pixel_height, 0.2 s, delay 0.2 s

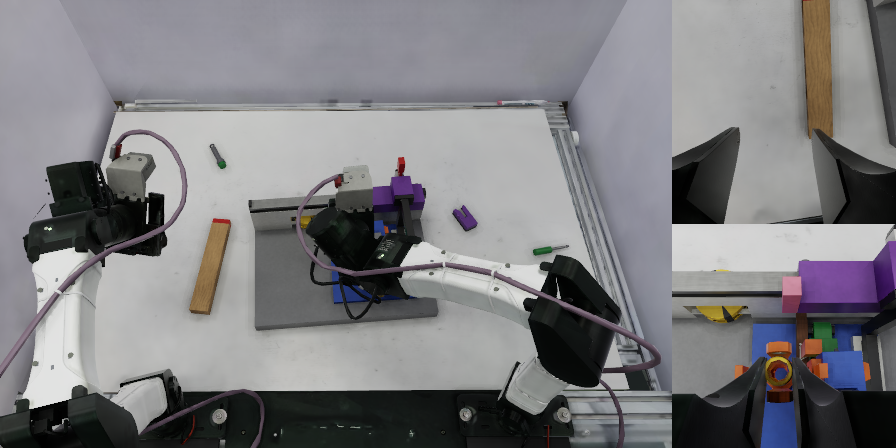R 21 791 479, -6 47 88, 100 -1 7, 19. L -333 753 433, 11 77 63, 99 0 -17, 56. Camera 954, 0 86 52, 100 0 0

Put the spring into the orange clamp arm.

R349226151500500499481 L146236200500500500501
